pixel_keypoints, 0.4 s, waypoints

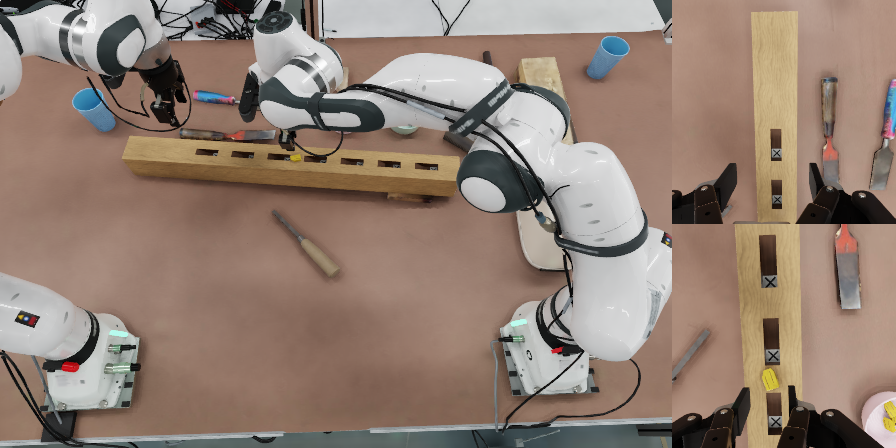R -112 -209 1101, 0 43 90, 9 -90 43, 38. L -375 -267 1046, 0 43 90, 9 -90 43, 70. Camera 1073, 1 -43 -90

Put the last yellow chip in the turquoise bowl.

R456356553461411550458387546 L326278501348313499340353502
